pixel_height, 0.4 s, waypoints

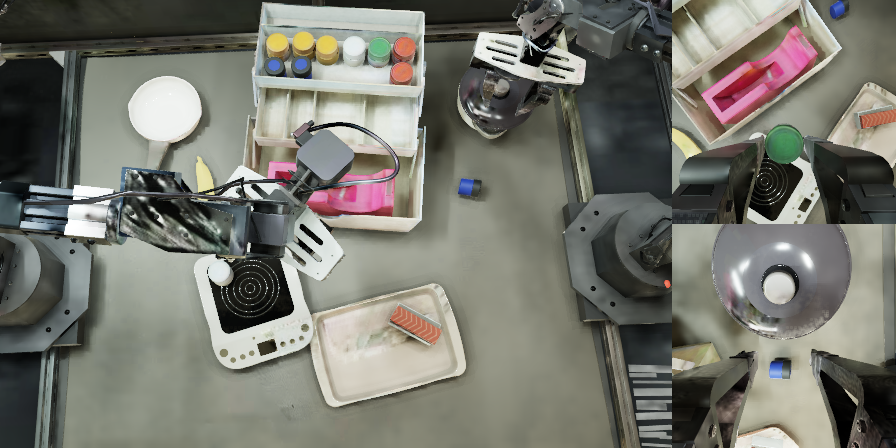R 253 824 422, -6 99 -10, 96 3 -27, 41. L -42 722 206, 25 92 29, 76 0 -65, 32. Camera 943, 0 96 27, 100 0 0

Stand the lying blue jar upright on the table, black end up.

R499125122492564503501 L343127233502501495488
